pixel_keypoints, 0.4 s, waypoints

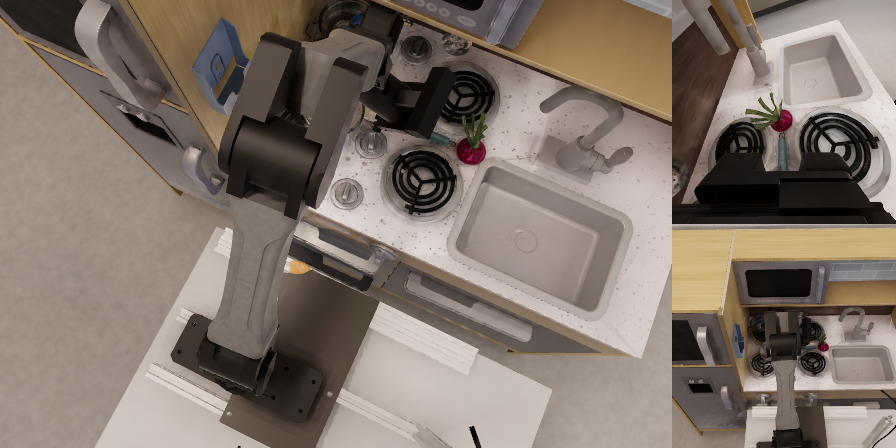R 135 -156 854, 74 33 59, -42 91 2, 12. Camera 813, 0 -23 -97

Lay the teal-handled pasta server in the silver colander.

R527296462595340434589358437
